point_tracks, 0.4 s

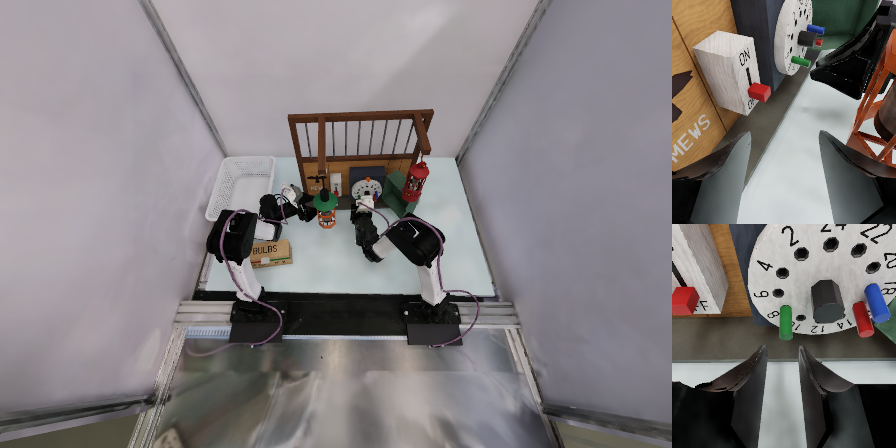R 96 -77 1041, -3 -85 53, 100 -3 0, 26. L -75 -81 997, 90 -40 20, 44 77 -45, 60. Camera 961, -2 -50 -86
0: (361.5, 230.4, 0.977)
1: (353.7, 205.6, 1.041)
2: (364.7, 205.3, 1.041)
10: (288.6, 215.3, 0.973)
11: (321.2, 211.0, 0.979)
12: (312.9, 196.1, 1.015)

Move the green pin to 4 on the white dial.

0: (362.1, 227.1, 0.983)
1: (354.3, 202.5, 1.047)
2: (365.3, 202.2, 1.047)
10: (288.6, 215.3, 0.973)
11: (321.2, 211.1, 0.979)
12: (312.9, 196.1, 1.015)
